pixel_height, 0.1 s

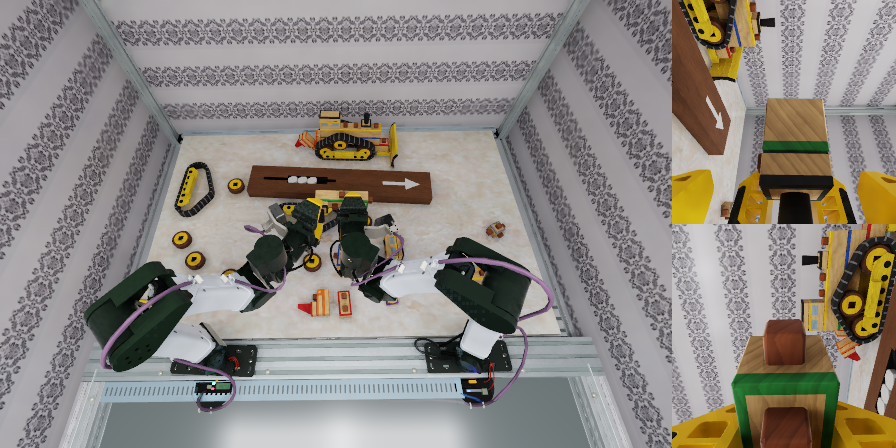R 31 656 437, 2 -2 100, 0 100 2, 31. L -51 660 406, 52 1 85, 2 -100 0, 73. Camera 848, -1 87 49, 100 1 0

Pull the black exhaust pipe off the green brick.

R352200192500500500469 L319210194502500499501
